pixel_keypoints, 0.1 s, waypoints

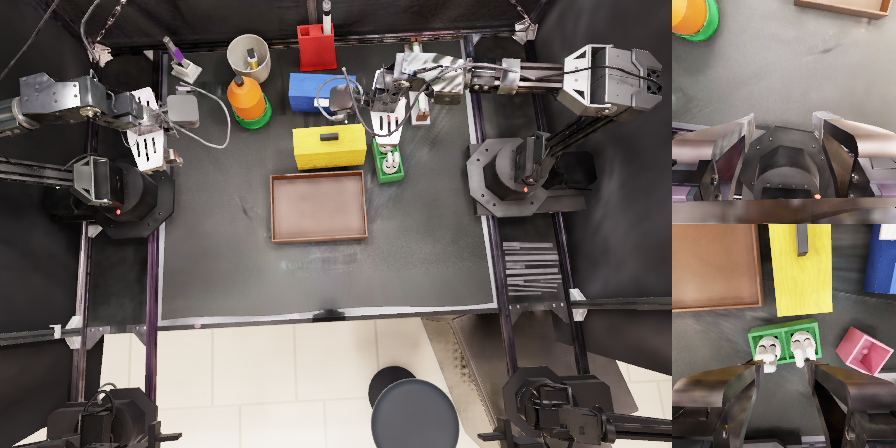R 96 -202 873, -8 20 98, 1 -98 20, 31. L -320 -151 810, 15 15 98, 21 96 -18, 47. Camera 1020, 0 -19 -98

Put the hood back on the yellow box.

R589315465574377469571338471 L303352499343409500339367498
